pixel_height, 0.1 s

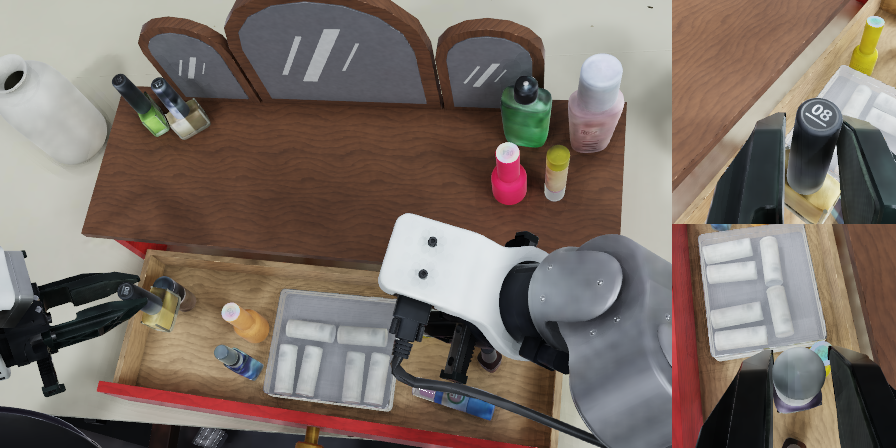R -59 526 139, -68 70 22, 31 0 95, 16. L -285 519 162, 83 42 38, 41 0 -91, 16. Camera 709, -21 91 36, 97 23 0

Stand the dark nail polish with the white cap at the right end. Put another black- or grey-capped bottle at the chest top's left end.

R440291181499508499484 L127262189499487500484
